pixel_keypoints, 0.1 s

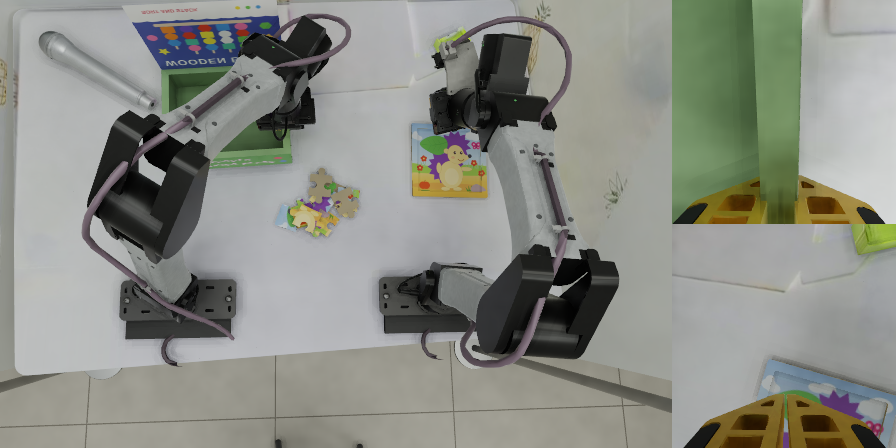R 183 -208 788, -19 -32 93, 96 -26 11, 0. L -92 -192 835, -7 3 100, 99 -8 8, 7. Camera 859, 7 -16 -98

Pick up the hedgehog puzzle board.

R638330500600322500611318500 L440315454453341460442338462
